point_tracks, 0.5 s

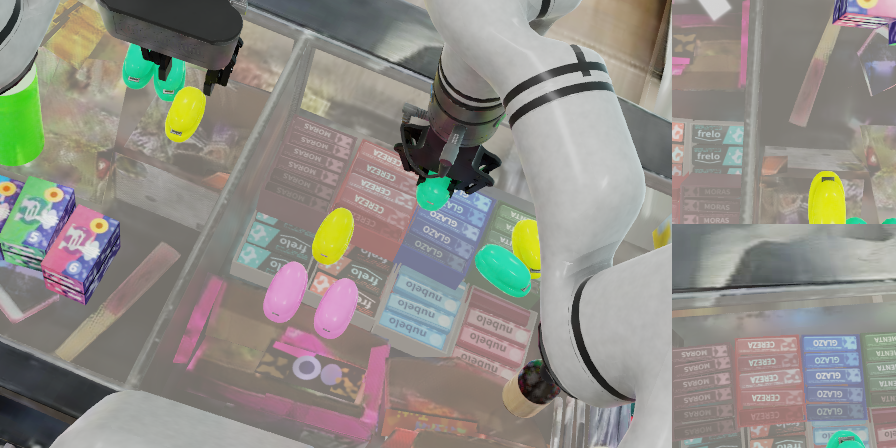R 94 -41 809, -3 32 95, 93 36 -9, 23. L -135 -137 803, -17 40 90, -95 -31 -4, 38. Camera 709, 19 -50 -85
0: (460.0, 123.8, 0.695)
1: (416.7, 171.2, 0.811)
2: (460.2, 187.7, 0.807)
10: (190.3, -11.1, 0.694)
11: (157.5, 62.7, 0.802)
12: (218.3, 83.1, 0.804)

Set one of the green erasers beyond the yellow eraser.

0: (454.6, 136.1, 0.709)
1: (423.2, 184.4, 0.823)
2: (443.1, 192.5, 0.822)
10: (187.1, 17.9, 0.714)
11: (149.5, 84.2, 0.821)
12: (220.8, 108.5, 0.824)
